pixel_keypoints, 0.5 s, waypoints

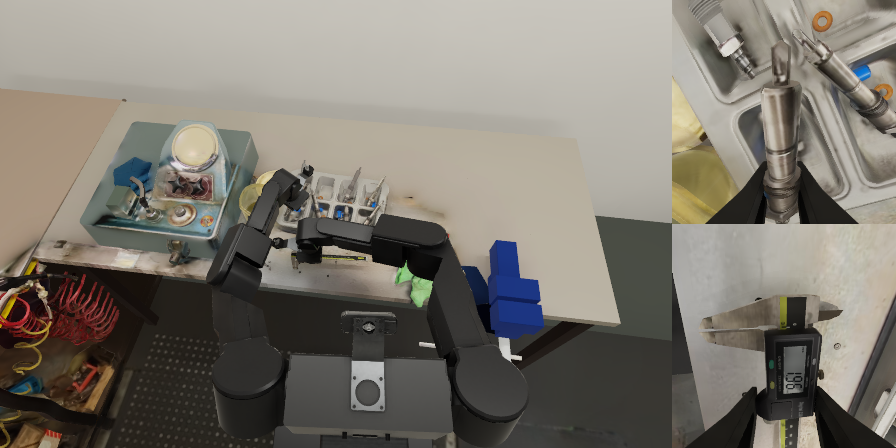R -72 96 1246, 2 42 91, 5 -91 42, 37. L -135 -66 1338, 4 31 95, 81 55 -21, 19. Camera 1175, -1 -52 -85

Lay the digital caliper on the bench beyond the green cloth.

R475523500478557502479535499 L452443492461467495455460492
